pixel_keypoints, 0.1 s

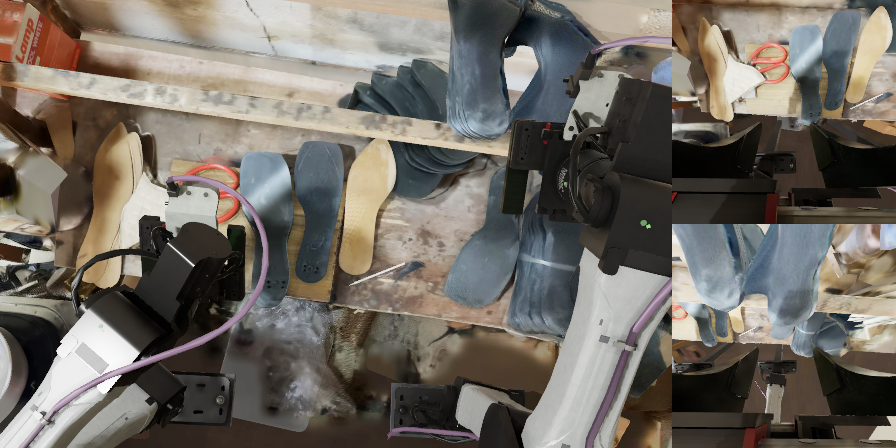R 251 -39 700, 4 -29 96, 100 7 -2, 87. L -179 47 820, 4 -44 90, 99 11 1, 77. Camera 983, 0 -24 -97

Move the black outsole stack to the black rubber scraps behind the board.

L372652533420563519354562519
